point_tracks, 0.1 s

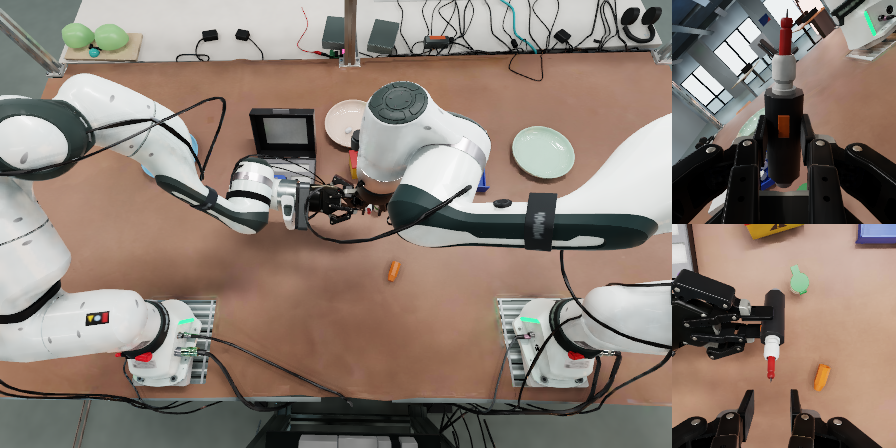R 82 -32 705, 2 33 95, 99 10 -6, 34. L 75 -57 819, 99 10 -6, -7 93 36, 29. Camera 940, -3 -32 -95
0: (377.1, 187.2, 0.592)
1: (360.0, 209.0, 0.707)
2: (383.4, 211.3, 0.703)
10: (319.6, 198.6, 0.826)
11: (363.2, 211.4, 0.828)
12: (365.2, 194.0, 0.811)

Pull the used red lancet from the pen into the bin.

0: (377.2, 188.0, 0.591)
1: (360.0, 209.6, 0.706)
2: (383.7, 211.9, 0.703)
10: (319.6, 198.7, 0.826)
11: (363.8, 206.5, 0.823)
12: (364.6, 199.3, 0.816)
